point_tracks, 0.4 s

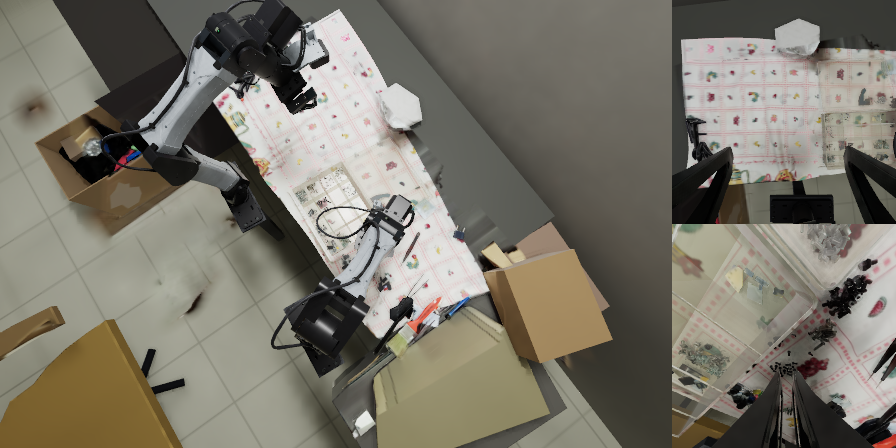R 102 62 980, -2 21 98, 97 23 -3, 12. L -77 -311 782, 39 -6 92, 49 86 -15, 98. Camera 1016, 0 -18 -98
0: (377.7, 239.0, 0.863)
1: (366.5, 244.6, 0.981)
2: (377.6, 247.3, 0.980)
10: (271.9, 66.7, 0.672)
11: (314.3, 107.0, 0.773)
12: (289.3, 65.0, 0.791)

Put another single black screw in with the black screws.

0: (377.3, 240.9, 0.885)
1: (366.4, 245.3, 1.003)
2: (377.1, 248.3, 1.002)
10: (271.9, 66.7, 0.672)
11: (314.3, 106.9, 0.773)
12: (289.3, 65.0, 0.791)
